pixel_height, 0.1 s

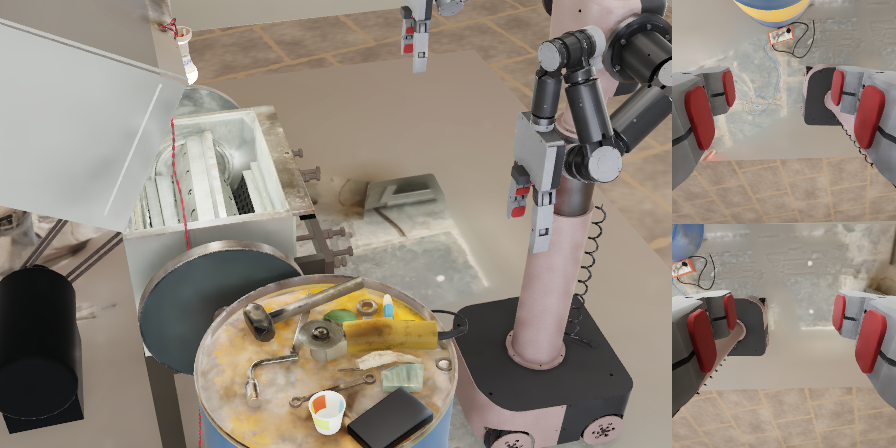R 228 1132 2260, -2 100 -2, -18 2 98, 106. L 415 1125 1434, 3 100 -1, -20 1 98, 106. Base. Head 0 39. Camera 1378, 0 61 79, 100 0 0

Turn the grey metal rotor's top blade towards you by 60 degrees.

R413060246 L527230253500500500501 B509498496
